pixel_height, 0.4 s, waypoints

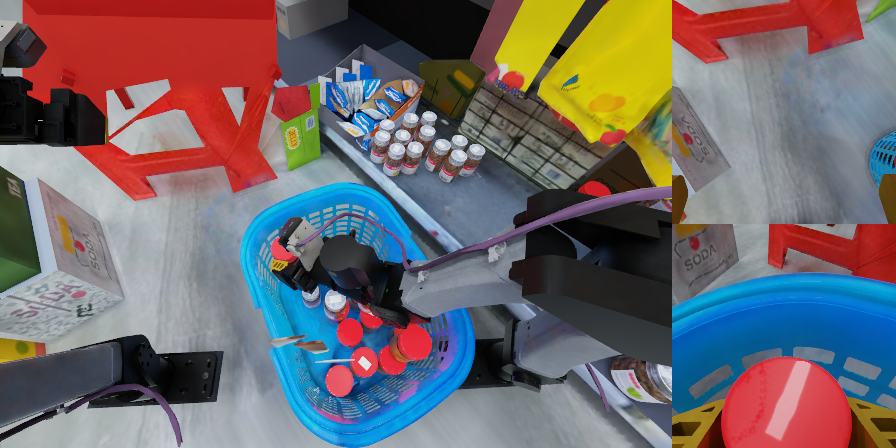R -86 490 215, -79 37 49, 52 -1 85, 51. L -355 259 275, -2 88 47, 100 1 3, 93. Camera 694, 2 87 49, 100 -2 0

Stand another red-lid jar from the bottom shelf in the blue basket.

R286251202500501501518 L057134435
